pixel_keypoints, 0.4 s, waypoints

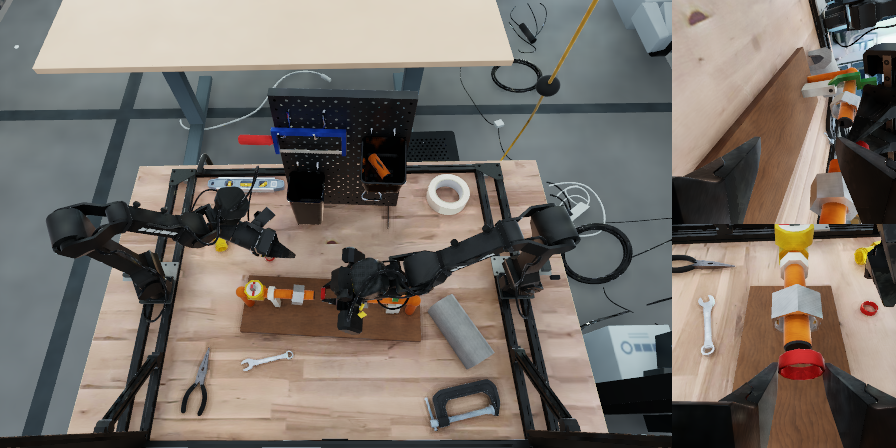R -20 163 923, -78 23 58, 7 -89 44, 28. L -117 78 987, 88 41 22, 28 -9 -96, 46. Camera 1029, -3 -45 -89

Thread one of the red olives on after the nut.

R533596512491617514491595508 L405509513451537523443547508
